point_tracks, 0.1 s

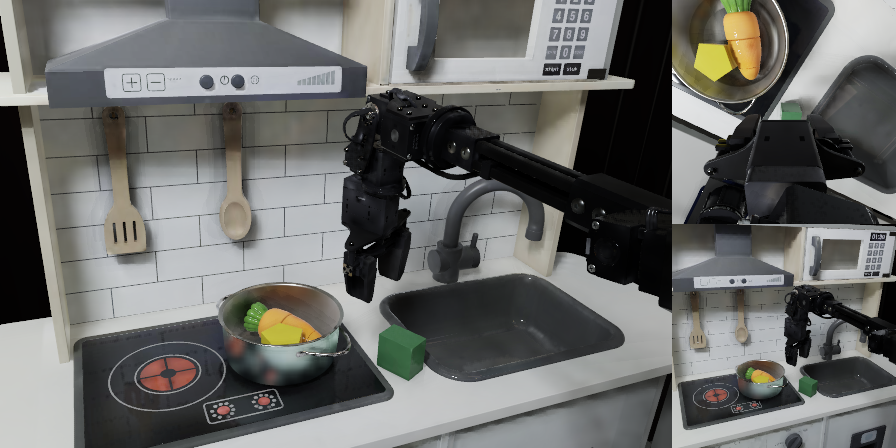R 38 50 567, -4 90 44, 59 -33 74, 42. Camera 356, 4 -93 -38
0: (386.6, 157.3, 0.514)
1: (358.1, 290.4, 0.544)
2: (393.4, 264.3, 0.590)

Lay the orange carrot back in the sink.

0: (342.7, 150.5, 0.508)
1: (318.8, 284.1, 0.543)
2: (355.6, 254.8, 0.589)
